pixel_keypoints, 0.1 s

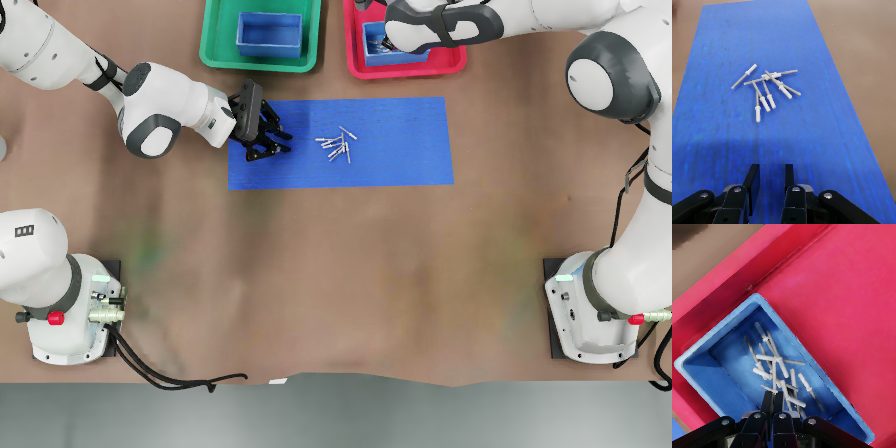R 141 -400 1339, 2 23 97, 54 -82 18, 5. L -111 -176 1316, 70 23 67, -11 97 -22, 24. Camera 1257, -1 -23 -97

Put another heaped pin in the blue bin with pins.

R567178503560229503564219502 L405351502448395501450363502
